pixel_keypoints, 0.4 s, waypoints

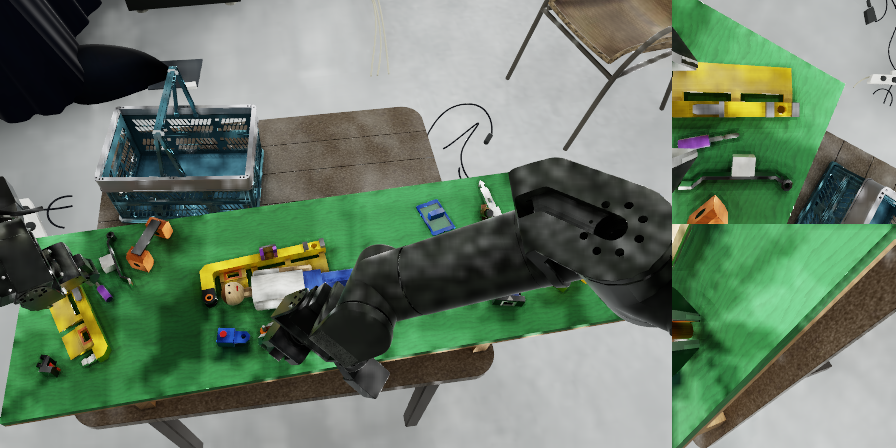R -98 172 810, -43 27 86, -50 72 -48, 14. L -408 97 795, -20 28 94, 82 -47 31, 58. Camera 937, 0 -55 -84

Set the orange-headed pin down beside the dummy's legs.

R472647483444652480436666488 L207573500259575501206616499
